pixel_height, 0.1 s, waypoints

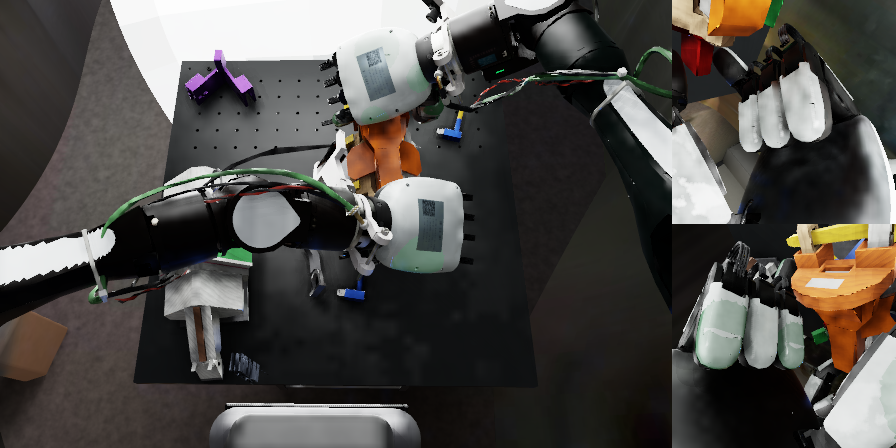R 40 588 402, -3 99 -12, 100 4 8, 79, tips 37 124 70, 41 20 82, 23 76 1, 39 72 -12, 53 71 -25. L 56 609 224, 0 97 -23, 100 2 6, 24, tips 33 -97 75, 36 -51 82, 15 -76 10, 30 -76 -4, 44 -76 -15. Camera 700, -2 92 39, 100 3 0

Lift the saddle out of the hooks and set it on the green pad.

R379116107501500501475t501495500i501504500 L397252087501500500476t500507498i500493497
